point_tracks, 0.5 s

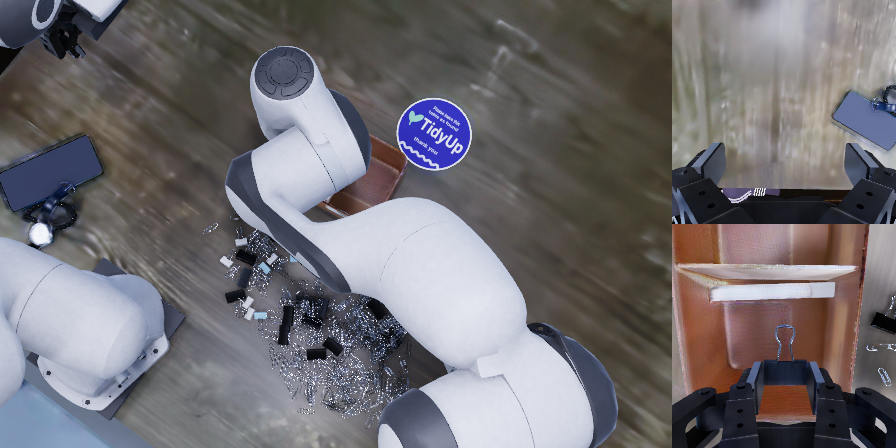R -61 -119 1174, -1 16 99, -47 87 -14, 31. L -311 -263 982, -3 17 99, -56 81 -15, 85. Camera 1252, 0 -17 -99
0: (293.0, 125.8, 1.056)
1: (304.6, 134.1, 1.178)
2: (288.9, 162.0, 1.171)
10: (69.1, -21.6, 0.864)
11: (74.2, 54.5, 0.974)
12: (123.1, -7.3, 0.990)

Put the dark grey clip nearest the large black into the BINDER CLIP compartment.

0: (292.8, 124.1, 1.107)
1: (299.9, 141.4, 1.226)
2: (294.0, 151.8, 1.223)
10: (69.2, -21.6, 0.864)
11: (74.3, 54.6, 0.974)
12: (123.2, -7.3, 0.990)
